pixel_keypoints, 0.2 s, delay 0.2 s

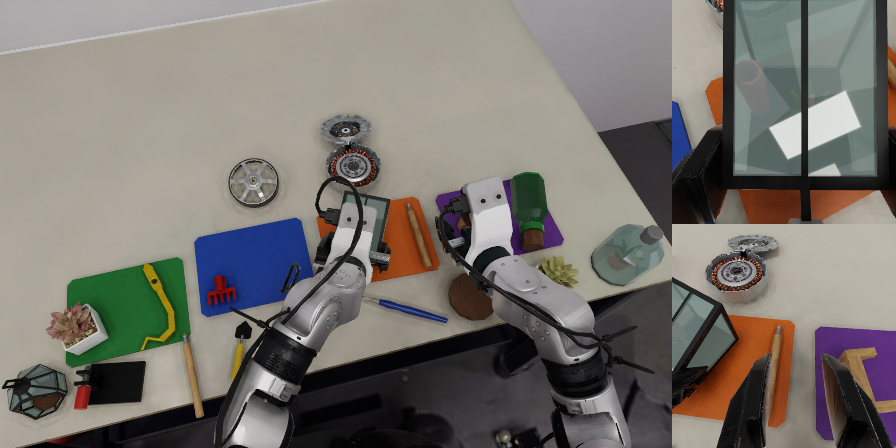R 167 -8 697, -27 -53 81, 95 -26 14, 34. L 35 28 750, 18 -34 92, 97 20 -12, 72. Camera 712, 0 -48 -88

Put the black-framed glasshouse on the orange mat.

R659566500600498501630486500 L511584517539539518508529511
